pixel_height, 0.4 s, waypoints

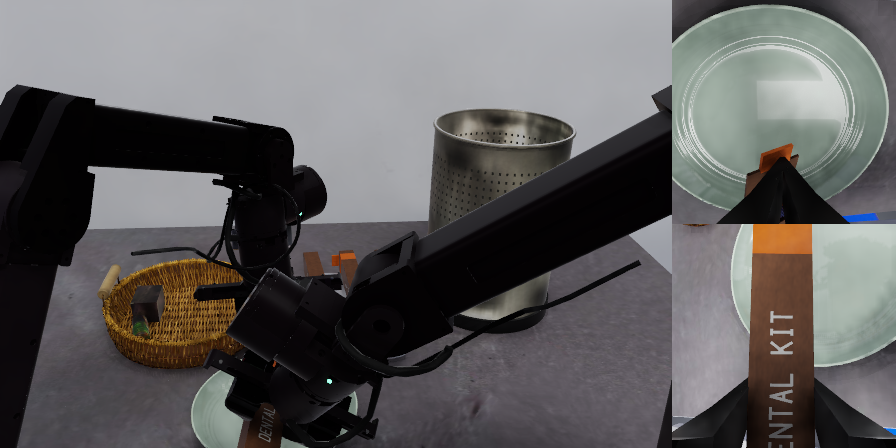R -72 440 473, -43 79 45, 87 50 -4, 35. L -72 446 608, 8 99 -11, 100 -8 2, 0. Camera 545, 0 42 91, 100 0 0

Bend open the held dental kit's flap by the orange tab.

R265421105500500500495 L266361076501501500500
